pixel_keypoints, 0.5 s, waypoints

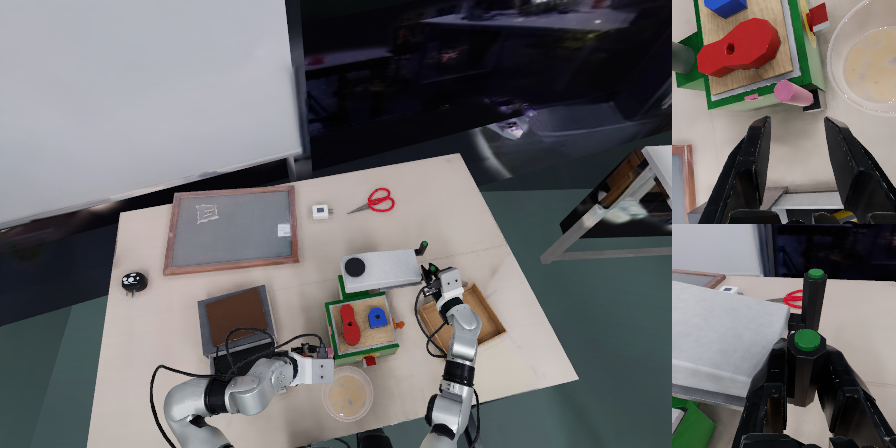R 228 110 989, -33 -66 67, 94 -29 18, 18. L -40 302 896, 50 10 86, 1 99 -12, 35. Camera 1067, 1 -50 -87

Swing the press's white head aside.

R618623499582571498603561502 L450717501482722500482680502
